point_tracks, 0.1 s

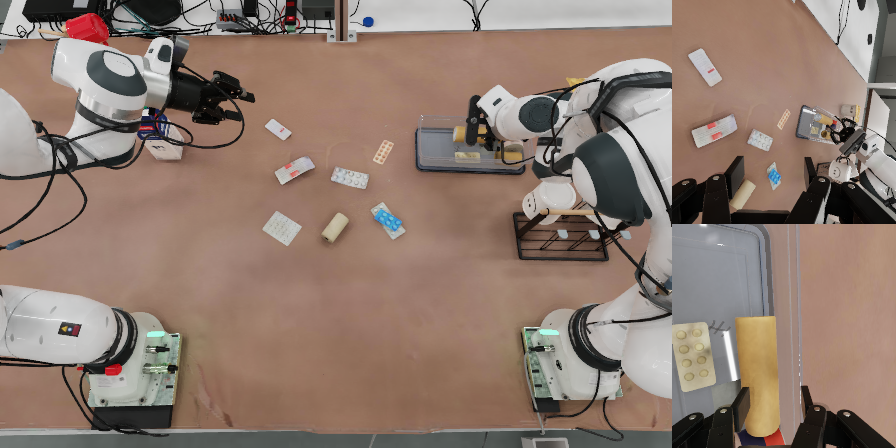R 425 -273 1130, 7 -17 98, 5 -98 -18, 53. L -207 -263 906, 75 3 66, 60 -45 -66, 63. Camera 1038, -2 -36 -93
0: (501.2, 124.1, 1.012)
1: (485.5, 140.4, 1.137)
2: (488.4, 113.7, 1.123)
10: (191.5, 94.4, 0.827)
11: (252.5, 95.4, 0.879)
12: (236.0, 118.7, 0.934)

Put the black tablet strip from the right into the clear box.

0: (508.7, 116.9, 0.977)
1: (490.9, 136.3, 1.101)
2: (493.6, 109.1, 1.091)
10: (191.4, 94.3, 0.827)
11: (252.4, 95.4, 0.879)
12: (236.1, 118.7, 0.933)
